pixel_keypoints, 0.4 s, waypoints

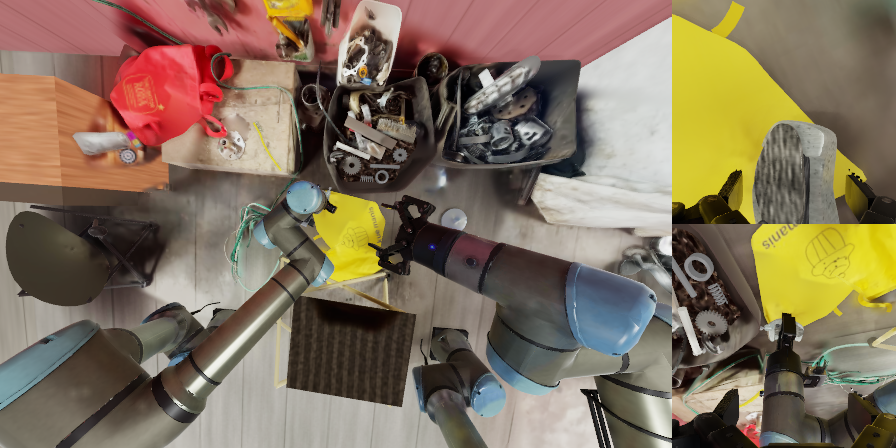R 93 3 424, -55 -27 79, -32 94 9, 88. L -62 -90 734, 4 -10 99, -87 -49 -2, 83. Camera 767, -3 9 -100

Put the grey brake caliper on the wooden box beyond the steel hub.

R590530500548470501533533499 L480464504479461504490470503
